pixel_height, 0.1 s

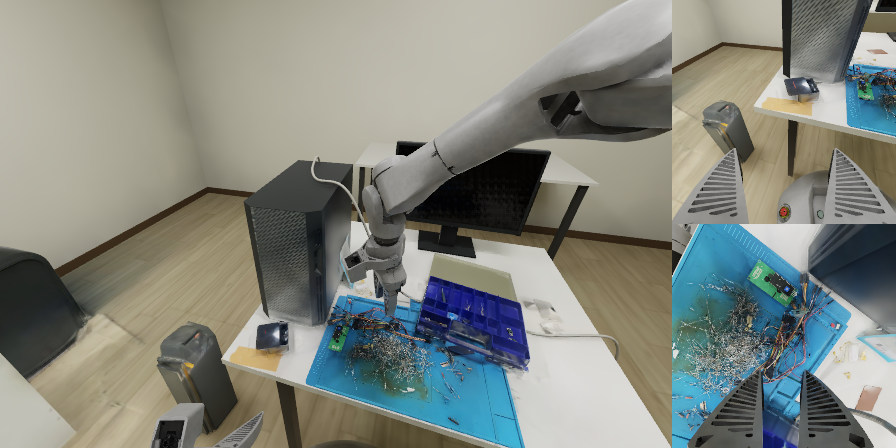R 128 542 525, 10 98 18, -29 -14 95, 52. L -209 574 261, -2 65 76, 100 1 2, 119. Base. Camera 641, 0 50 87, 100 0 0

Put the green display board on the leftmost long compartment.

R381304096501488496501 L226420067500500500500 B500500500
